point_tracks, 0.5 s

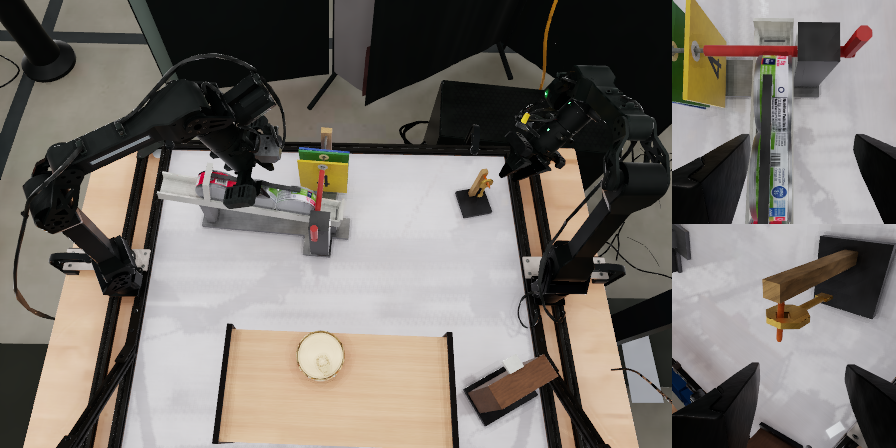R 377 -105 1058, -55 63 55, 76 9 65, 45. L -130 -82 918, 38 41 83, -8 91 -41, 54. Camera 1066, 1 -40 -92
0: (554.8, 134.3, 0.992)
1: (502.6, 172.7, 1.037)
2: (518.6, 177.5, 1.079)
10: (230.4, 145.7, 0.819)
11: (263.6, 197.9, 0.903)
12: (268.9, 163.5, 0.933)

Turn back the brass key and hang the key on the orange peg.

done
